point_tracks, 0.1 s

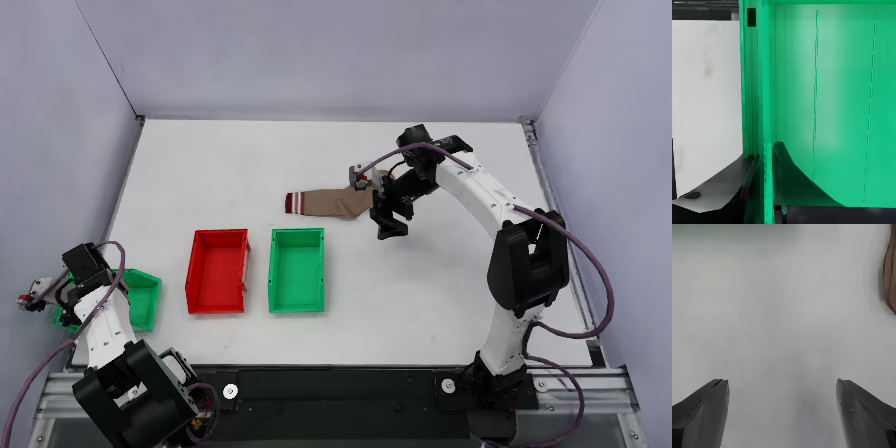R 97 -7 961, -63 44 64, 0 -82 57, 62. L -485 205 912, -63 41 67, -1 -86 51, 3. Camera 946, 1 -52 -85
0: (421.8, 194.7, 0.884)
1: (381.2, 236.7, 0.937)
2: (379.2, 206.0, 0.984)
10: (120.0, 306.6, 0.832)
11: (104.2, 317.5, 0.918)
12: (101.4, 328.2, 0.906)

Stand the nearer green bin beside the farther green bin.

0: (446.3, 199.1, 0.870)
1: (403.8, 242.8, 0.918)
2: (399.3, 211.7, 0.966)
10: (116.1, 299.8, 0.806)
11: (98.7, 311.9, 0.890)
12: (96.5, 321.6, 0.880)
